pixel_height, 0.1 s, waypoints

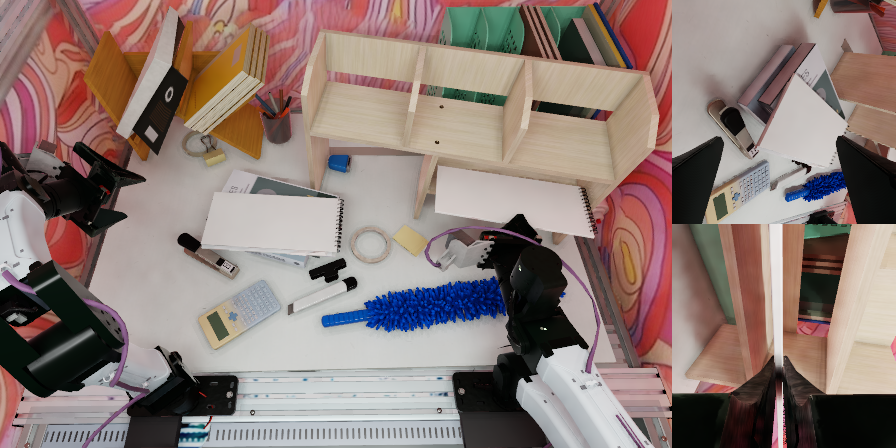R 338 668 397, 3 20 98, 3 -98 20, 5. L -405 642 439, 27 65 72, 59 -70 41, 93. Camera 849, -1 86 50, 100 1 0

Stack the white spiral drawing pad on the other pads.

R519242167492495498495 L126196208
